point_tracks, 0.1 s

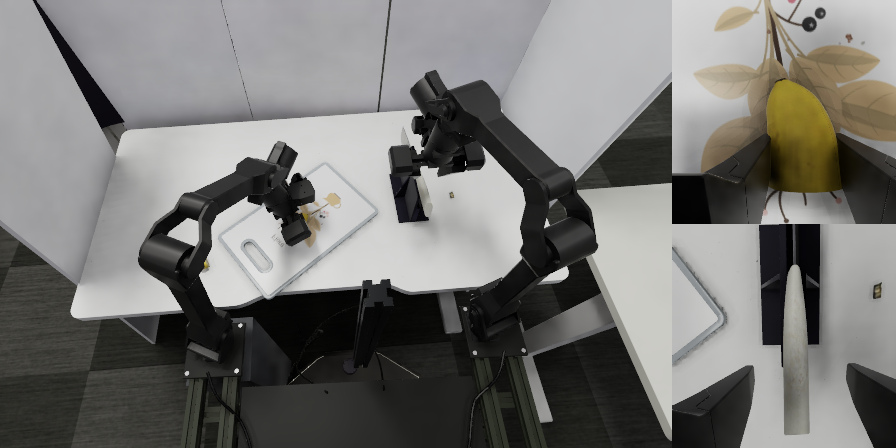R 202 -110 795, 0 32 95, 100 -9 3, 50. L -105 -9 931, 26 38 89, 41 79 -46, 31. Camera 840, -2 -48 -88
0: (442.8, 145.4, 0.681)
1: (412.1, 175.6, 0.794)
2: (443.2, 172.8, 0.796)
10: (277.0, 200.1, 0.825)
11: (299.2, 228.3, 0.920)
12: (292.1, 212.7, 0.943)

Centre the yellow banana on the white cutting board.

0: (442.8, 145.4, 0.681)
1: (411.9, 175.5, 0.794)
2: (443.4, 172.7, 0.796)
10: (277.0, 200.1, 0.825)
11: (301.1, 232.4, 0.914)
12: (290.3, 208.8, 0.949)
